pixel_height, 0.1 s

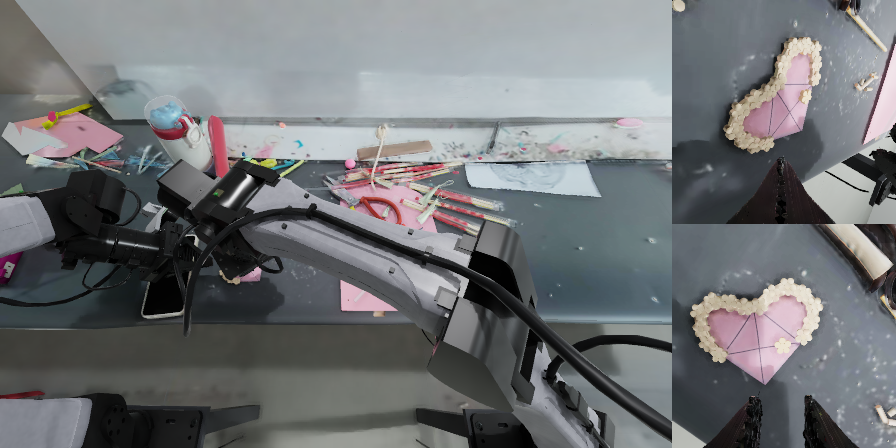R -151 477 217, -19 95 24, 81 2 59, 23. L -243 498 214, 67 74 13, 72 -68 14, 0. Camera 562, -1 86 51, 100 1 0

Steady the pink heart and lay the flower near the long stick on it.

R249251102501499503501 L205259071502500498500
